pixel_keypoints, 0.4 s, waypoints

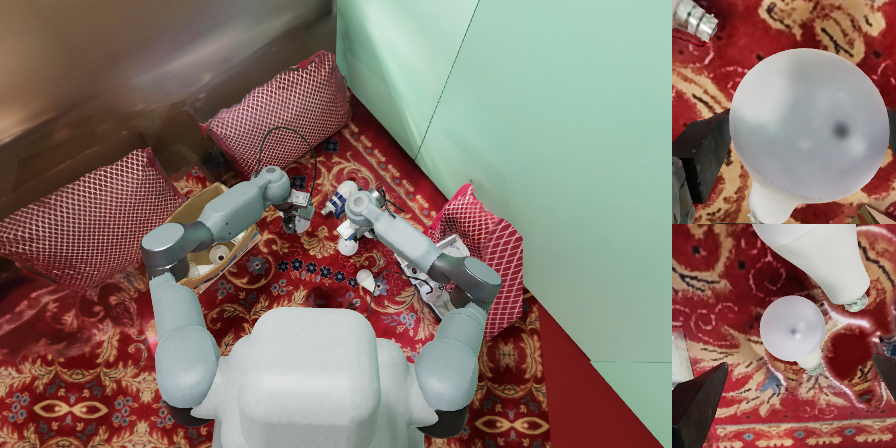R 110 8 1478, 13 16 98, -65 -74 21, 88. L -124 -8 1495, 18 34 92, -27 92 -29, 80. Camera 1524, 1 -29 -96

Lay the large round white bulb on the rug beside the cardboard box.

R530493502545521500521484503 L443525468444561471461532466
